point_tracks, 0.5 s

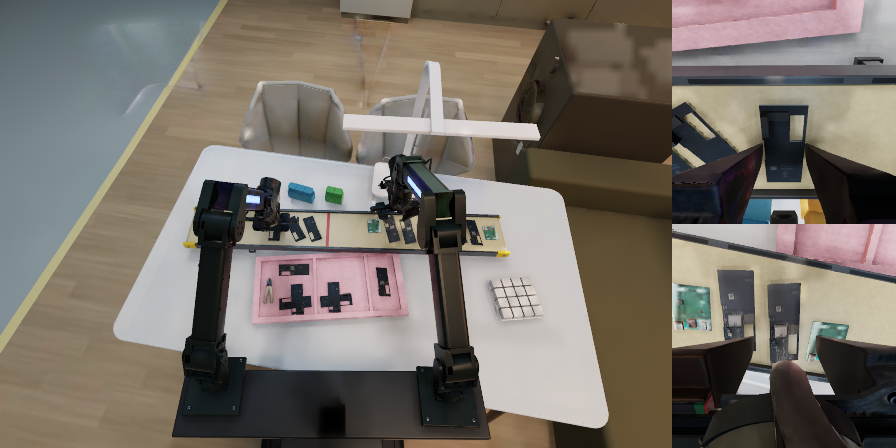R 187 -10 1148, 0 55 84, -99 13 -9, 52. L -202 14 1204, 1 32 95, -100 -3 2, 36. Camera 1073, 0 -55 -84
0: (401.1, 197.5, 1.048)
1: (406.3, 219.3, 1.151)
2: (384.2, 222.2, 1.145)
10: (268.2, 216.1, 1.090)
11: (266.4, 228.1, 1.204)
12: (283.4, 228.6, 1.203)

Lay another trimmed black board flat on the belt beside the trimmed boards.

0: (399.6, 203.6, 1.073)
1: (404.9, 224.4, 1.176)
2: (383.0, 227.3, 1.170)
10: (268.0, 215.6, 1.089)
11: (264.5, 227.5, 1.203)
12: (284.7, 228.0, 1.202)
